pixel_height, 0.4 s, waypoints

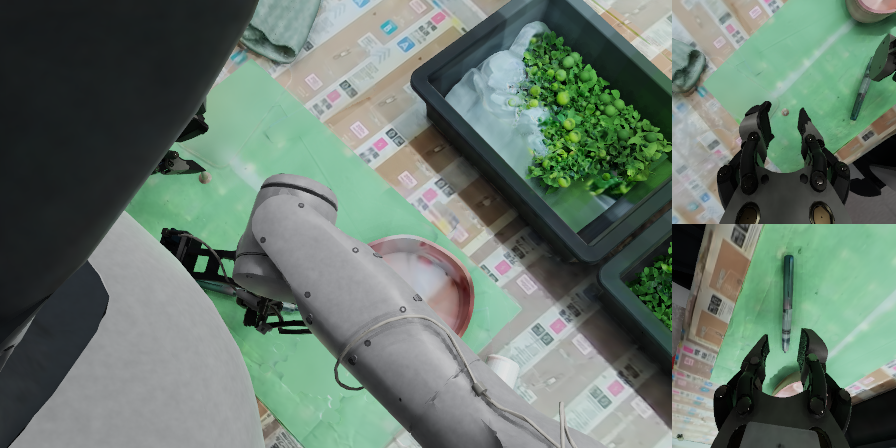R -90 902 250, -20 98 6, 23 -1 97, 40. L -173 863 418, 63 77 5, 8 0 -100, 34. Camera 941, 0 94 35, 100 0 0

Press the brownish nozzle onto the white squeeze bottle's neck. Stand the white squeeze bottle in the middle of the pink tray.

R307312060505468488535 L194151079500500499499
